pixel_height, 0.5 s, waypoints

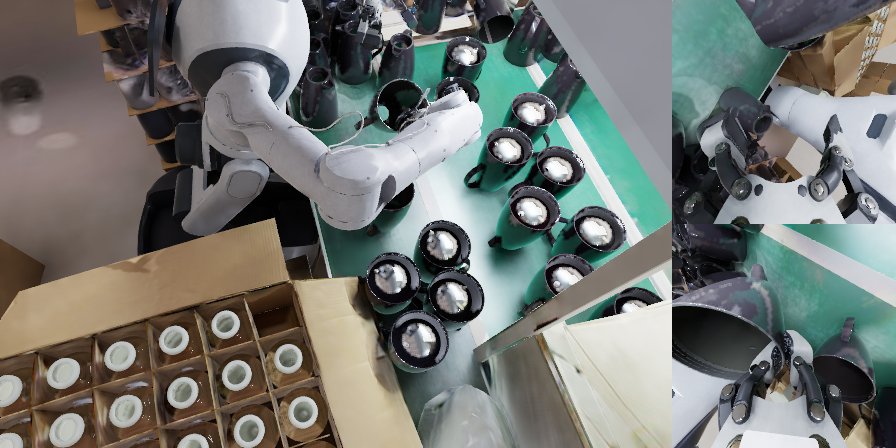R 192 876 714, -21 79 57, 50 59 -63, 5. L 81 834 964, -24 68 -69, -28 -73 -62, 103. Camera 1147, 0 89 45, 100 0 0

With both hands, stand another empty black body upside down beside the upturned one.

R407144222448476474495 L343057276551529488501
